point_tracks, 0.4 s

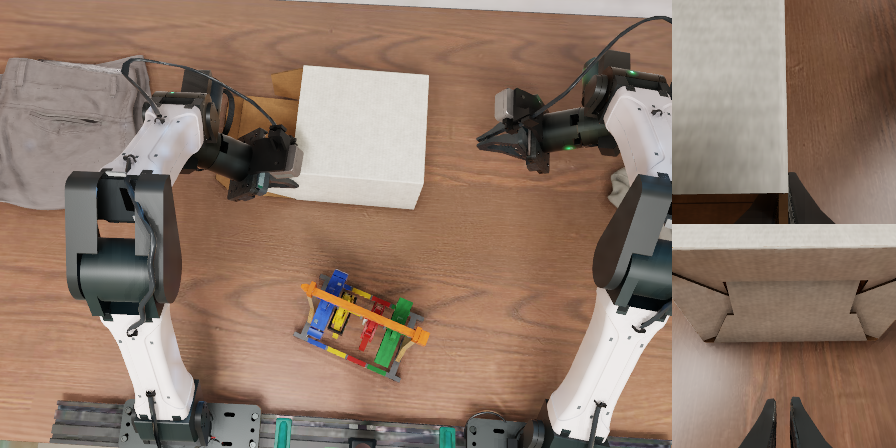R 233 -126 897, -81 8 58, 11 -95 28, 9. L -71 -65 907, 74 28 61, -10 95 -31, 3. Camera 921, 0 -30 -96
0: (565.8, 129.6, 0.828)
1: (485.2, 151.3, 0.893)
2: (486.0, 134.6, 0.901)
10: (225.3, 155.7, 0.834)
11: (289.8, 189.3, 0.904)
12: (291.7, 175.8, 0.911)

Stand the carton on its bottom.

0: (565.9, 129.5, 0.827)
1: (485.4, 148.7, 0.894)
2: (485.9, 137.0, 0.900)
10: (220.6, 143.0, 0.783)
11: (284.2, 180.0, 0.862)
12: (286.3, 167.7, 0.867)
